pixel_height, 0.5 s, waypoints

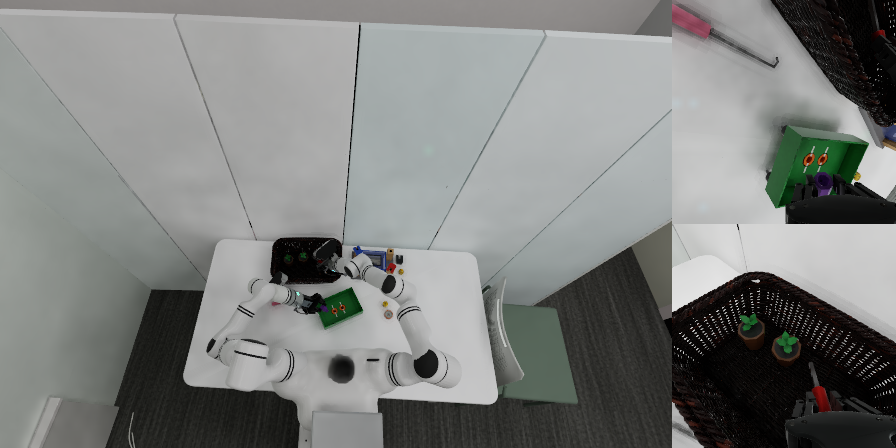R -43 1400 623, -40 82 42, 72 0 69, 17. L -42 1351 415, 58 81 7, 61 -49 62, 21. Camera 1462, 1 86 50, 100 -1 0

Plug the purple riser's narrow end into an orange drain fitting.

R322264054500500500513 L321306112500500500479
